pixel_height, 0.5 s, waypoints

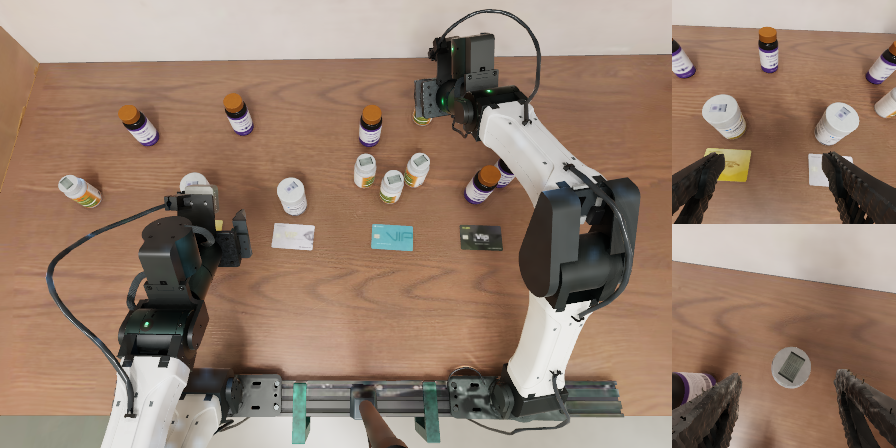R 188 663 513, -13 72 68, 98 1 18, 68. L -209 614 226, 1 58 81, 100 0 -1, 70. Camera 788, -2 94 33, 100 2 0

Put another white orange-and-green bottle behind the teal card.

R428095082500500500501 L218217174500500500501
